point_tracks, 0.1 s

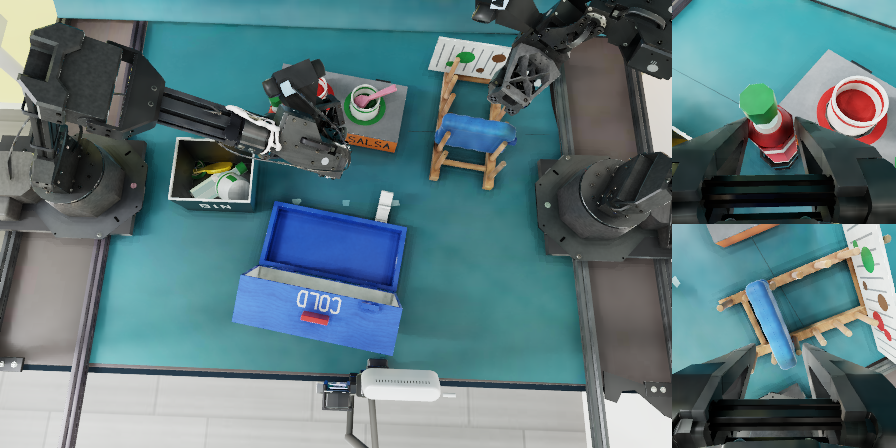R 255 -216 717, -22 12 97, 54 -81 23, 39. L -98 -194 797, -46 -51 73, 87 -44 23, 35. Camera 836, 1 -26 -96
0: (551.9, 47.2, 0.601)
1: (491.0, 99.6, 0.710)
2: (508.2, 71.5, 0.724)
10: (308.2, 137.9, 0.709)
11: (293.8, 106.0, 0.803)
12: (265.2, 118.2, 0.790)

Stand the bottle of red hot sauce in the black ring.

0: (551.7, 47.1, 0.601)
1: (490.8, 99.7, 0.710)
2: (508.3, 71.3, 0.724)
10: (308.4, 139.9, 0.713)
11: (290.1, 109.2, 0.804)
12: (269.5, 117.9, 0.795)
